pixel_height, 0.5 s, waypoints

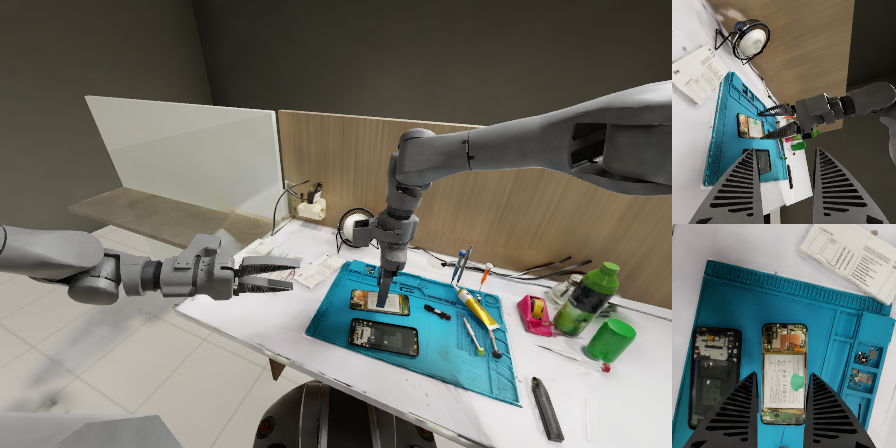R 121 523 519, -7 100 1, 15 0 99, 67. L -99 403 448, 95 21 24, 27 -94 -22, 75. Base. Camera 569, 0 52 86, 100 -1 0

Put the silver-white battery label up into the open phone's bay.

R382281081500500500511 L290275166500500500502 B500500500
